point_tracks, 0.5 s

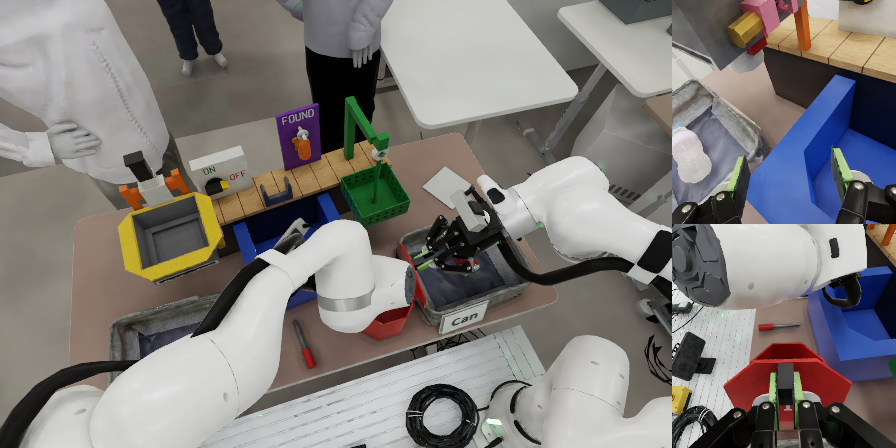R 171 77 804, -81 49 32, -31 -82 48, 15. L -153 96 885, -82 -3 57, 41 -72 56, 72. Camera 988, 0 -50 -86
0: (475.9, 233.4, 0.765)
1: (424.7, 270.1, 0.795)
2: (417.4, 255.0, 0.812)
10: (309.4, 272.5, 0.816)
11: (277.1, 251.6, 0.910)
12: (256.0, 284.0, 0.859)

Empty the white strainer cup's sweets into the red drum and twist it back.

0: (476.0, 233.5, 0.765)
1: (423.2, 266.8, 0.799)
2: (419.1, 258.2, 0.808)
10: (286.3, 265.8, 0.867)
11: (238.1, 242.3, 0.903)
12: (227.5, 280.0, 0.856)
